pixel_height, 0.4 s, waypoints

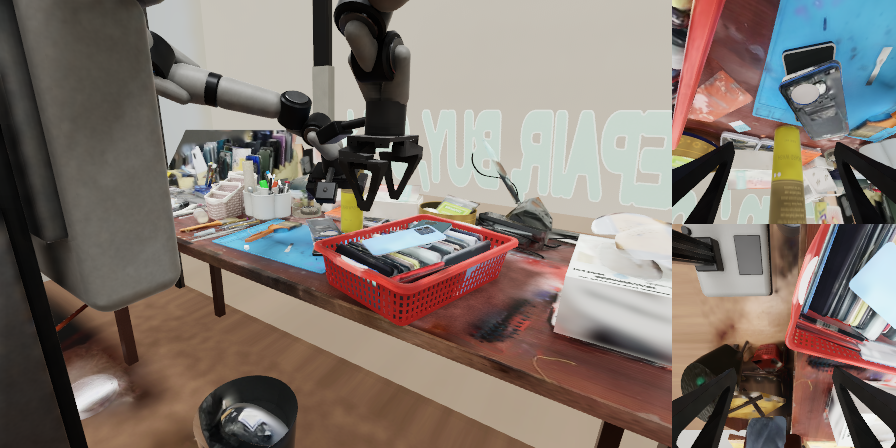R 67 125 523, -2 100 -1, 58 2 82, 89. L 9 212 844, 11 91 39, -97 2 24, 89. Camera 349, 0 30 95, 100 0 0

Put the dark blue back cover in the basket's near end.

L327204121500468501501
